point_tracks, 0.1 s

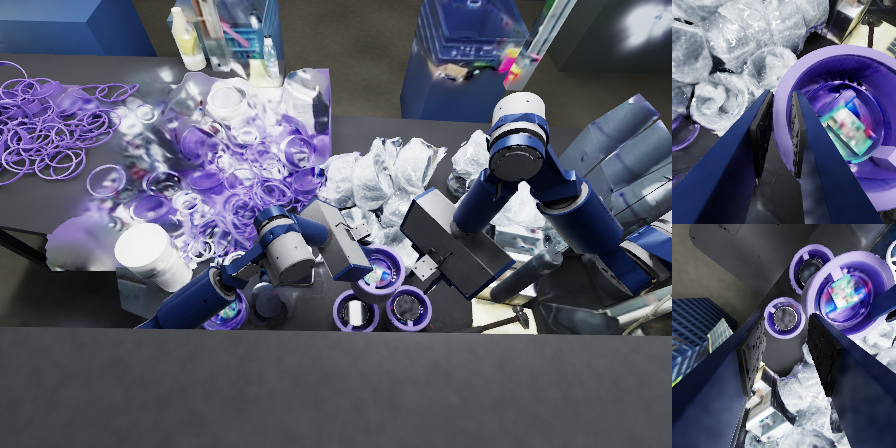R 159 101 585, -9 56 83, -60 -70 40, 32. L 68 55 708, 53 19 83, 44 78 -45, 13. Base. Head 0 60. Camera 876, 3 -51 -86
0: (448.3, 246.7, 0.486)
1: (433.3, 290.4, 0.574)
2: (413.3, 268.8, 0.595)
10: (338.7, 241.0, 0.609)
11: (370.4, 254.8, 0.701)
12: (363.3, 242.8, 0.716)
base: (0.000, 0.000, 0.000)
head: (0.000, 1.049)

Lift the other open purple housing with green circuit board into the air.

0: (448.3, 246.7, 0.486)
1: (433.1, 290.2, 0.575)
2: (413.5, 268.9, 0.595)
10: (340.9, 239.9, 0.604)
11: (371.7, 252.1, 0.698)
12: (367.4, 244.6, 0.707)
head: (0.000, 1.048)
